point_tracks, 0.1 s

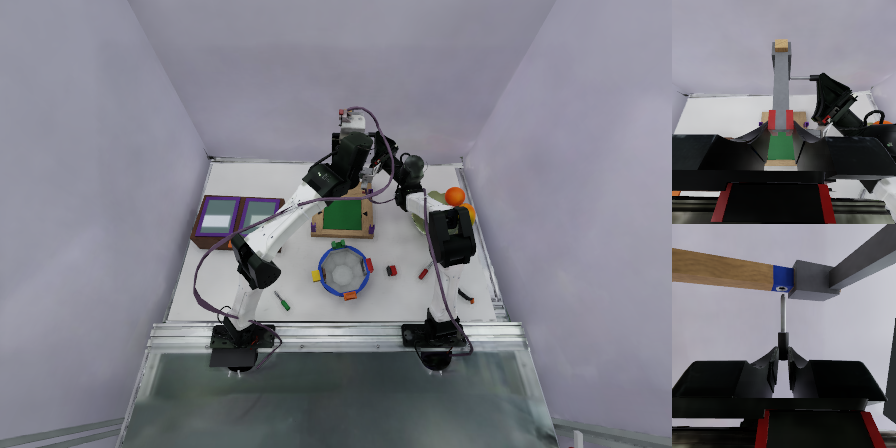R 140 -296 948, -67 -72 18, 1 -25 -97, 16. L 33 -211 815, 3 -69 72, 100 4 0, 34. Camera 973, 2 -50 -87
0: (401.8, 161.5, 0.926)
1: (375.9, 140.6, 0.965)
2: (377.5, 134.8, 0.930)
10: (346.9, 175.3, 0.729)
11: (356.2, 152.7, 0.815)
12: (337.9, 151.9, 0.816)

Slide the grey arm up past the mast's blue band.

0: (401.0, 161.4, 0.926)
1: (375.4, 139.3, 0.957)
2: (376.3, 136.1, 0.938)
10: (347.4, 175.2, 0.731)
11: (354.8, 152.4, 0.817)
12: (340.1, 151.8, 0.817)
